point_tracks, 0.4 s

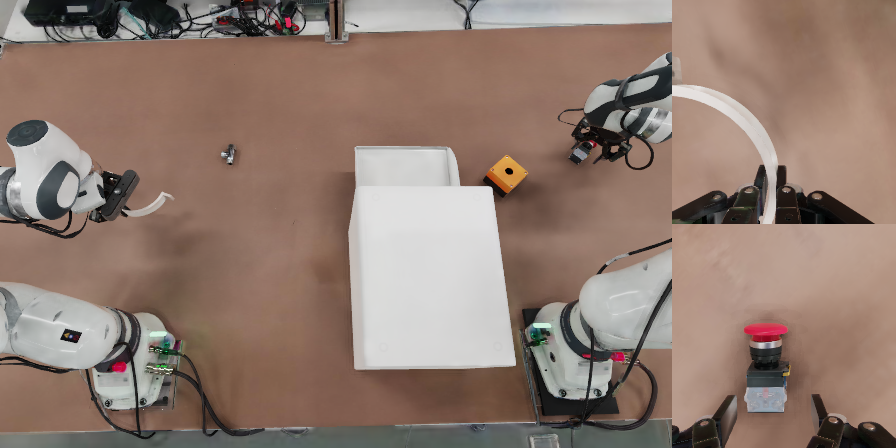R 706 -199 1126, 1 36 93, 73 64 -26, 61. L -558 -33 1042, 2 38 92, -34 87 -35, 8. Camera 1038, -2 -36 -93
0: (612.6, 128.8, 1.014)
1: (573.1, 145.1, 1.137)
2: (598.7, 162.2, 1.116)
10: (96.4, 190.2, 0.931)
11: (120.1, 215.8, 1.038)
12: (125.7, 206.7, 1.047)

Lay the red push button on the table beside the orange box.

0: (610.2, 128.1, 1.029)
1: (571.4, 144.6, 1.152)
2: (596.9, 161.2, 1.131)
10: (120.6, 184.8, 0.906)
11: (143.2, 209.7, 1.014)
12: (146.9, 202.7, 1.021)
